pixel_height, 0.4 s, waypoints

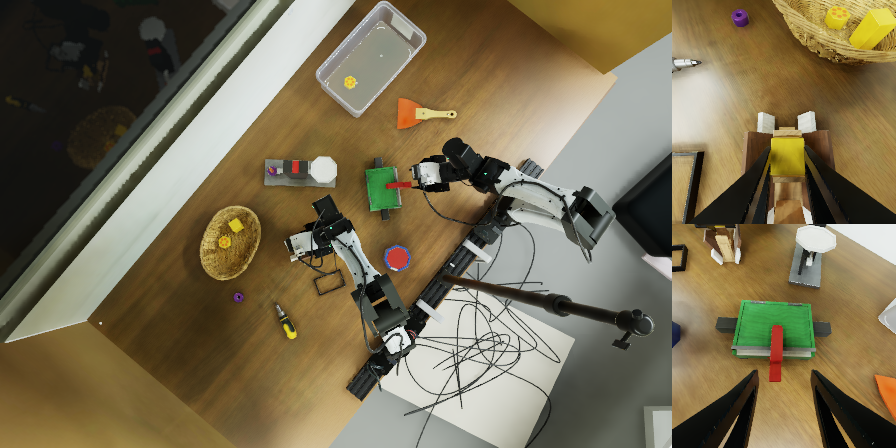R 230 1320 209, -73 68 -5, -13 -7 99, 49. L -98 1373 14, -62 75 -23, -34 1 94, 28. Camera 1424, 0 100 6, 100 0 0

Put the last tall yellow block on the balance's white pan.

R415178104500500500501 L301240154510505506472
